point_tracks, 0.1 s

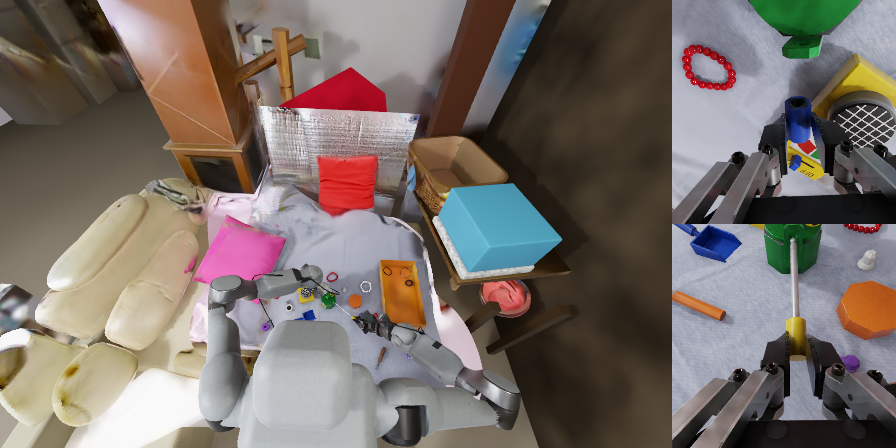R 95 472 1257, -57 8 82, 65 -57 51, 15. L -115 331 1369, -6 33 94, -63 72 -29, 20. Camera 1330, 2 -65 -76
0: (371.8, 324.9, 1.159)
1: (353.0, 321.7, 1.248)
2: (357.3, 316.3, 1.266)
10: (314.2, 282.7, 1.256)
11: (312.4, 288.1, 1.364)
12: (317.2, 282.3, 1.375)

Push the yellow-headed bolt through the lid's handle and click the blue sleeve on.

0: (370.2, 323.6, 1.163)
1: (352.5, 319.3, 1.255)
2: (355.0, 316.3, 1.266)
10: (314.2, 282.7, 1.256)
11: (313.5, 286.7, 1.367)
12: (316.0, 283.7, 1.372)
